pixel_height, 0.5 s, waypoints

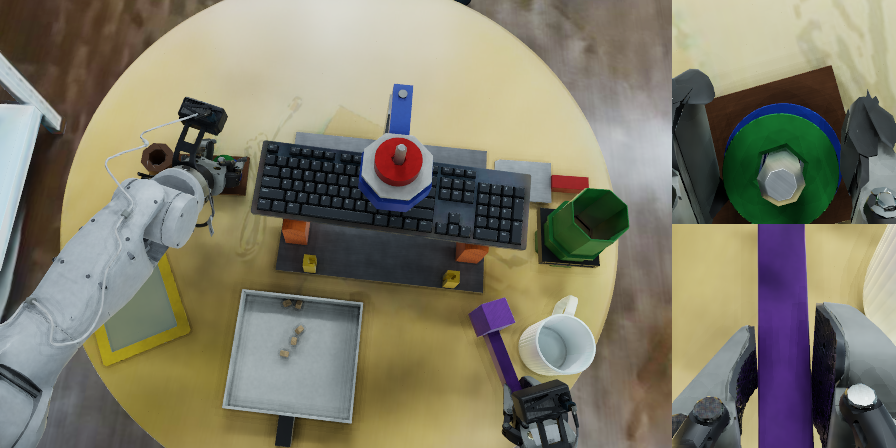R 273 858 21, -21 57 79, 96 0 27, 22. L -195 872 412, 22 71 67, 95 0 -31, 47. Camera 918, 0 95 31, 100 0 0

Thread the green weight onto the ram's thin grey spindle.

R515388059500500500478 L224152066500500500454
